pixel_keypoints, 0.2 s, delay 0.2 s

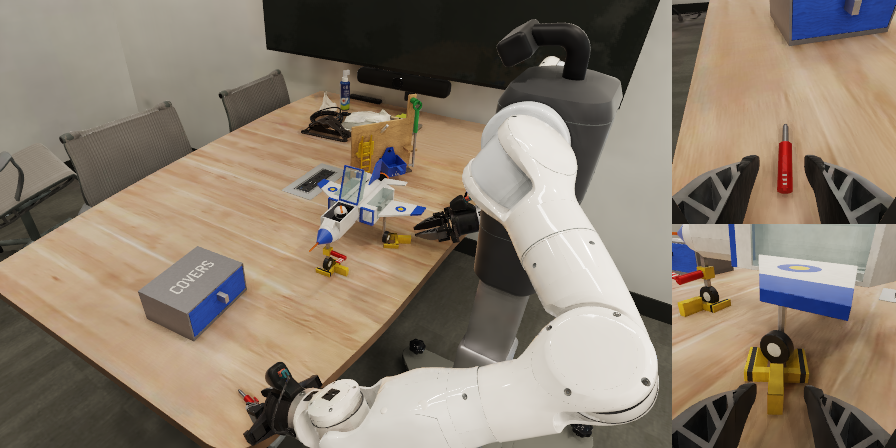R 237 24 1229, -95 21 21, 5 -57 82, 34. L -135 314 777, -59 16 79, 70 -40 60, 31. Camera 744, 0 -83 -56

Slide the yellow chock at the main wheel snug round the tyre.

R625501501583525498581506503 L459783500436748502412779498
